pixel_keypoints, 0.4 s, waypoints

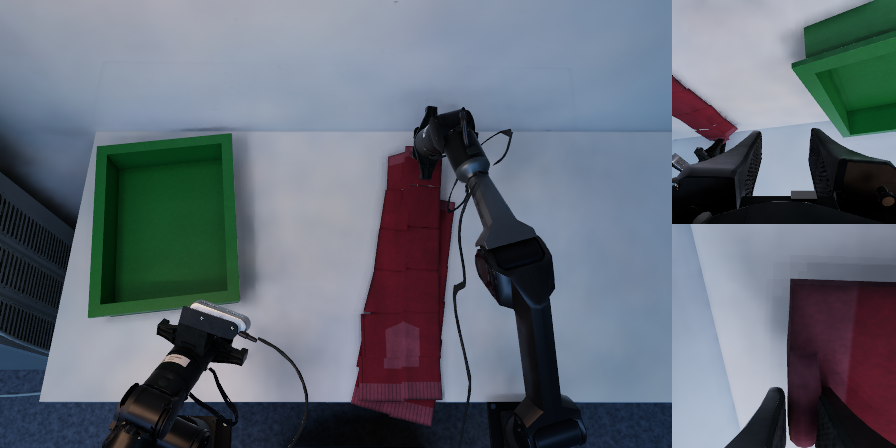R 178 -160 1137, -10 0 100, -9 100 -1, 11. L -189 154 886, 24 -38 89, -94 -32 11, 33. Camera 1063, 0 -36 -93

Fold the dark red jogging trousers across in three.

R601374503586382503586396503 L352705500371630500402648500
